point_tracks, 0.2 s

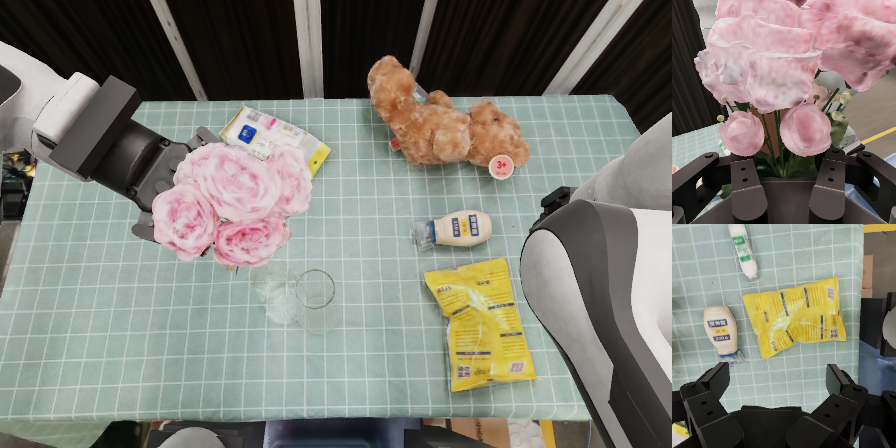R 275 53 559, 0 37 93, -9 93 -36, 85. L -104 -6 454, 87 48 12, -44 86 -27, 44. Camera 858, 0 -37 -93
0: (591.6, 232.5, 0.448)
1: (537.6, 227.2, 0.578)
2: (544.6, 302.4, 0.540)
10: (138.2, 163.2, 0.439)
11: (225.2, 243.7, 0.445)
12: (254.6, 193.3, 0.462)

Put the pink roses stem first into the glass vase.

10: (147.7, 167.9, 0.439)
11: (243.3, 231.7, 0.443)
12: (254.6, 212.5, 0.449)
